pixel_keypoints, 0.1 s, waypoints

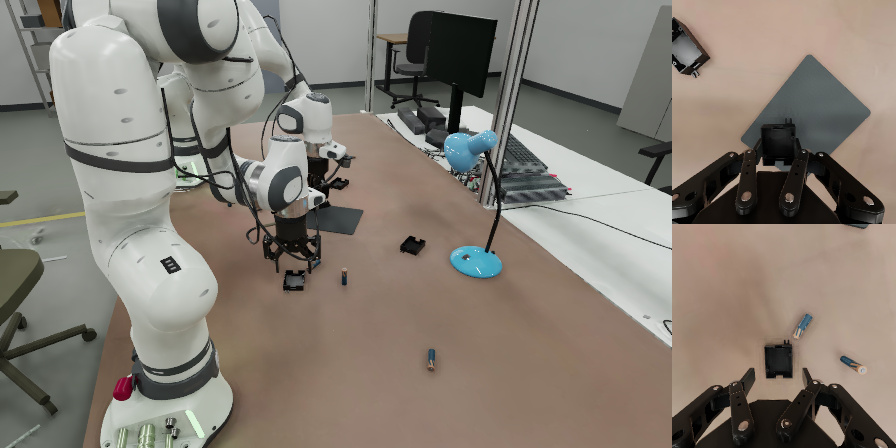R -108 118 1035, 0 85 52, 100 1 -1, 78. L -62 -76 1358, -1 85 52, 42 48 -77, 52. Camera 694, 0 -85 -53

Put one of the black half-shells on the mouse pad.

R457519517439576516479575516 L481425508484477519480470496
